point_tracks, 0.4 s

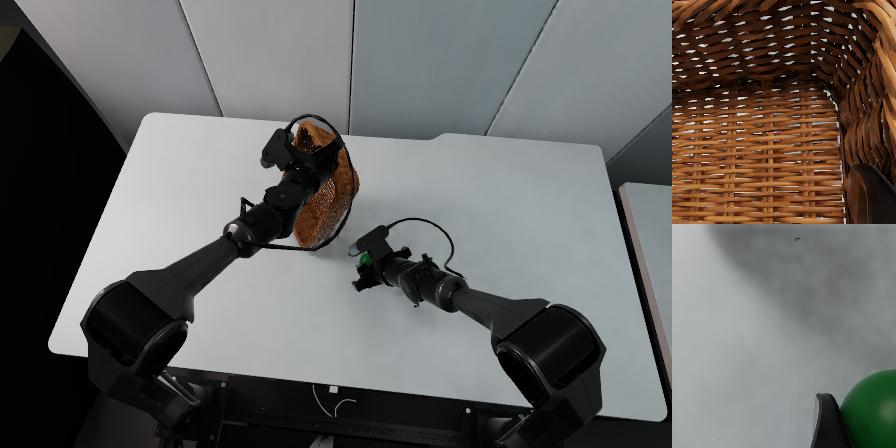R 75 91 878, -32 -4 94, 82 -52 26, 41. L -11 -140 756, 35 -52 78, 57 -54 -62, 12. Camera 886, 0 -44 -90
0: (392.8, 271.9, 0.764)
1: (358.0, 270.7, 0.870)
2: (379.1, 256.3, 0.886)
10: (305.4, 179.3, 0.662)
11: (335.1, 148.3, 0.746)
12: (326.1, 158.9, 0.765)

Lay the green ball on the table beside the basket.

0: (386.2, 282.5, 0.782)
1: (356.0, 278.9, 0.890)
2: (369.2, 268.9, 0.901)
10: (305.0, 179.2, 0.663)
11: (333.3, 151.5, 0.752)
12: (327.7, 158.1, 0.764)
